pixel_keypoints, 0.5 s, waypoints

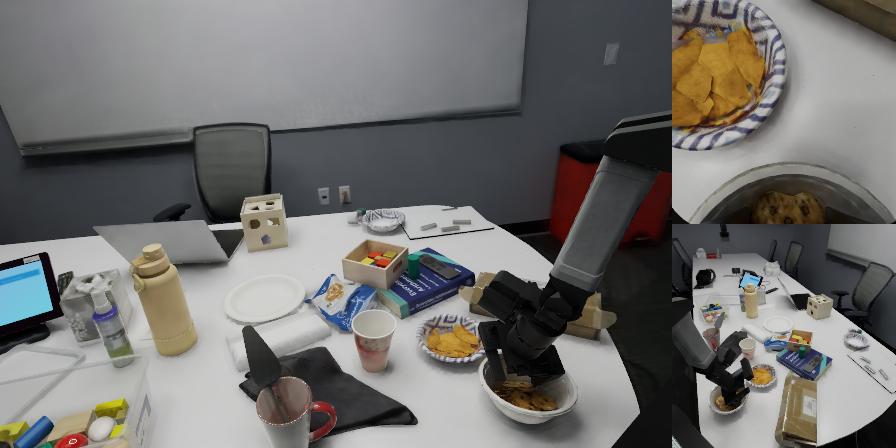R 326 292 733, 4 60 80, 100 -7 0, 67. Camera 620, -10 -91 -41

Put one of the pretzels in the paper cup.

R702708500658742500699737500
